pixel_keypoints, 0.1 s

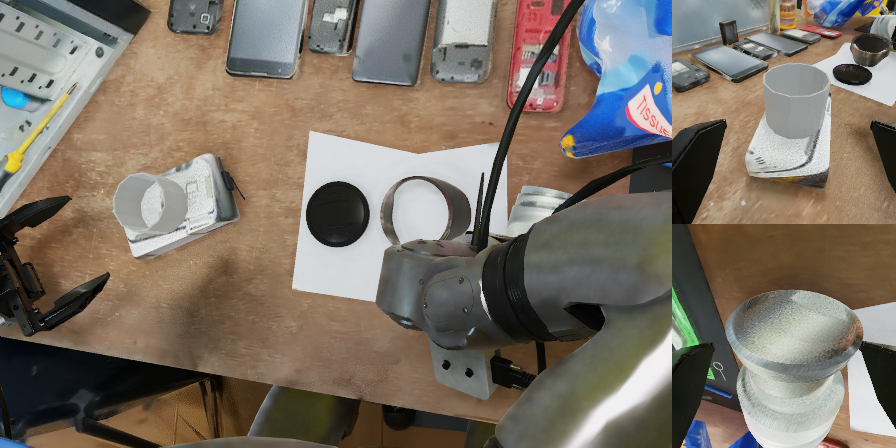R 165 40 652, 65 1 76, -75 -19 64, 82. L -241 16 736, 85 -52 -5, 49 84 -23, 82. Camera 709, -31 -7 -95

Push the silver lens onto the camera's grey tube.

R621579500752592503646552498 L144624500
